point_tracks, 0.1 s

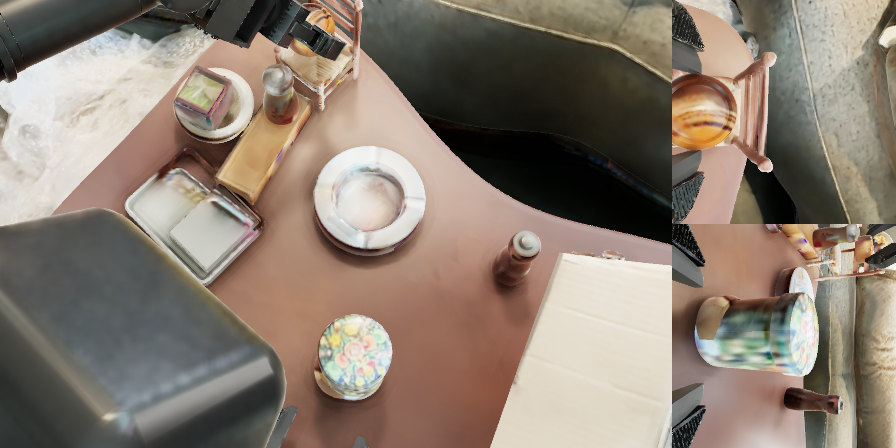R -7 244 1060, 38 -70 61, 92 38 -14, 82. L -37 -266 1134, 32 -7 95, 77 60 -21, 67. Camera 1135, 0 -34 -94
0: (291.5, 501.6, 0.987)
1: (293.9, 400.2, 1.067)
2: (367.6, 433.2, 1.053)
10: (275.0, 12.8, 1.020)
11: (333.9, 45.5, 1.124)
12: (284.6, 10.1, 1.143)

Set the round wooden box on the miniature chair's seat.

0: (291.7, 501.5, 0.987)
1: (294.0, 400.0, 1.067)
2: (367.9, 433.1, 1.053)
10: (277.1, 15.8, 1.030)
11: (330.3, 44.1, 1.136)
12: (290.7, 16.1, 1.151)
